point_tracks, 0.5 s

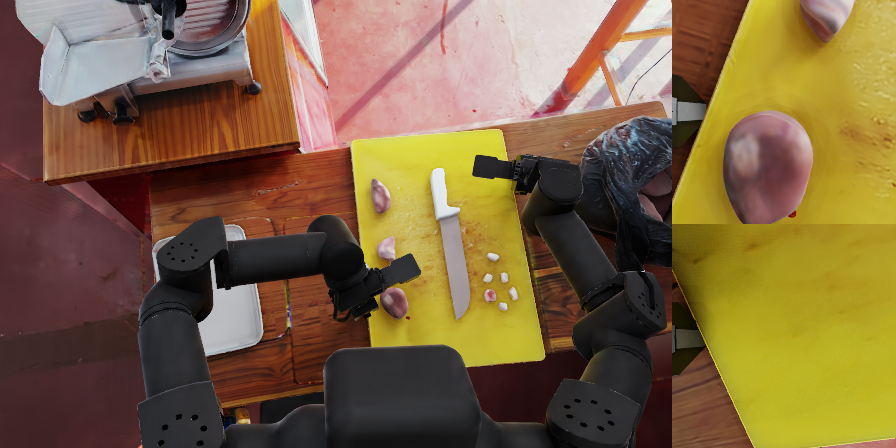R 422 -112 1317, 9 -5 99, 15 -99 -7, 0. L 51 171 1226, 6 27 96, 43 86 -27, 0. Camera 1238, 0 -31 -95
0: (531.1, 174.2, 1.198)
1: (517.3, 180.2, 1.318)
2: (518.7, 171.6, 1.316)
10: (357.9, 294.5, 1.110)
11: (361.5, 307.3, 1.223)
12: (357.4, 299.0, 1.228)

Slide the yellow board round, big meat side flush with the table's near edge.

0: (507.7, 166.5, 1.204)
1: (495.0, 172.7, 1.324)
2: (494.9, 164.0, 1.323)
10: (376.6, 326.8, 1.089)
11: (378.9, 336.7, 1.201)
12: (373.5, 328.7, 1.206)
